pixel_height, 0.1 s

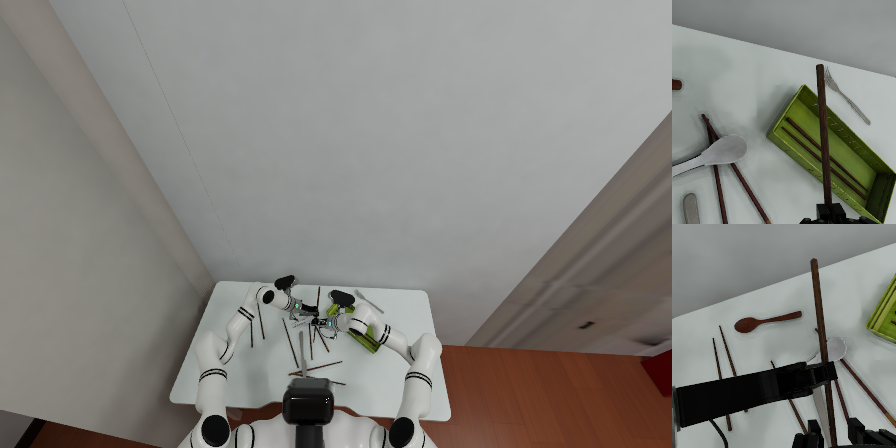R -78 1079 480, -46 83 32, 86 50 -5, 28. L -89 1102 536, 50 84 18, 86 -50 -6, 5. Camera 1306, 0 72 70, 100 0 0

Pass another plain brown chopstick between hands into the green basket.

R317325219500500500501 L316314204500500500495
